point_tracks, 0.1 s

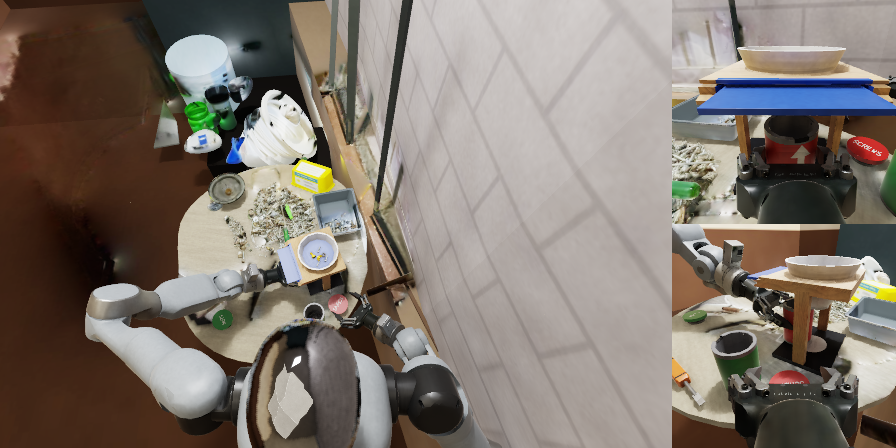R 16 269 1216, -68 -29 67, 64 -69 35, 85. L -93 161 1281, 88 -13 45, 35 84 -43, 71. Camera 1281, 1 -45 -89
0: (366.4, 318.4, 1.136)
1: (330.8, 313.9, 1.198)
2: (350.0, 290.5, 1.235)
10: (278.8, 274.9, 1.227)
11: (314.4, 279.5, 1.262)
12: (306.5, 257.3, 1.301)

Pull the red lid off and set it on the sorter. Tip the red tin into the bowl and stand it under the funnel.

0: (366.4, 318.3, 1.136)
1: (330.7, 314.0, 1.198)
2: (350.1, 290.4, 1.235)
10: (287.7, 272.0, 1.232)
11: (321.1, 271.5, 1.275)
12: (316.6, 259.3, 1.296)
